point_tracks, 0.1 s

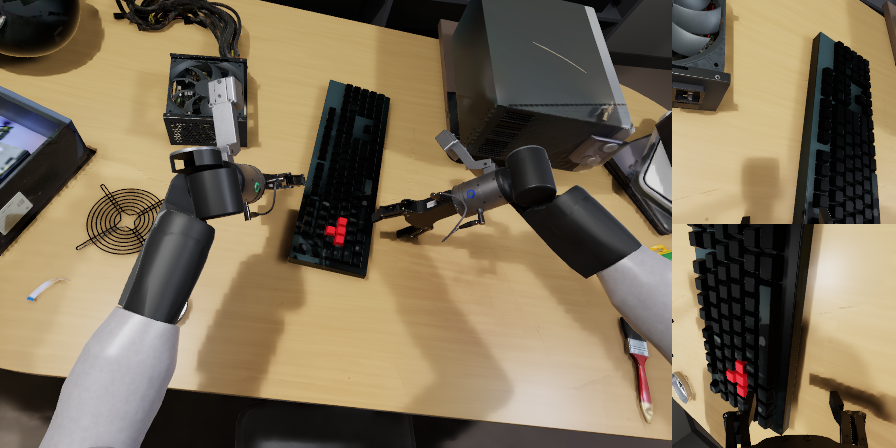R 103 2 794, -75 31 59, 66 39 64, 70. L -104 -69 762, 20 -7 98, 96 -17 -21, 66. Camera 726, 18 -44 -88
0: (448.8, 203.6, 0.724)
1: (376.6, 215.4, 0.765)
2: (404.5, 234.3, 0.823)
10: (252.0, 183.8, 0.645)
11: (301.0, 180.9, 0.753)
12: (256.3, 190.1, 0.771)

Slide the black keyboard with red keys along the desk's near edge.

0: (439.0, 197.6, 0.728)
1: (367.6, 208.3, 0.771)
2: (395.9, 228.5, 0.827)
10: (267.8, 164.8, 0.680)
11: (320.2, 168.2, 0.780)
12: (276.4, 176.6, 0.808)
